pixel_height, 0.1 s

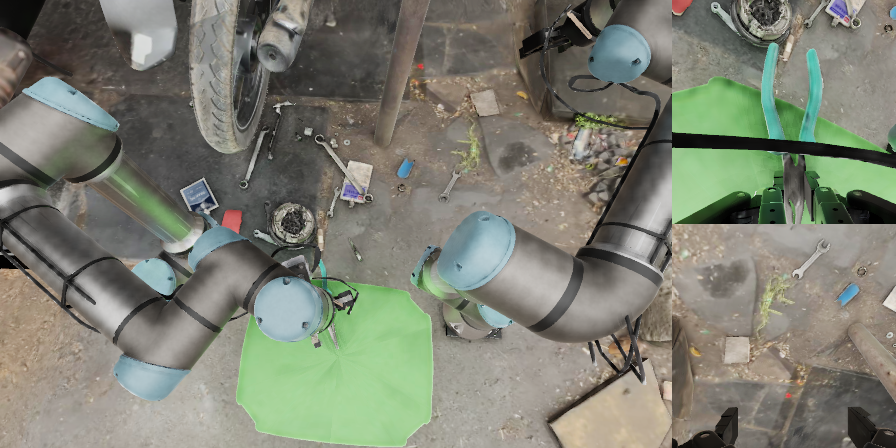R 458 591 640, -11 90 43, -97 -1 -22, 88. L -14 730 95, 13 98 12, 93 -17 33, 20. Camera 1049, 1 93 36, 100 -1 0

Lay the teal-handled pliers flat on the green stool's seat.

R540051458 L313349318501541504480
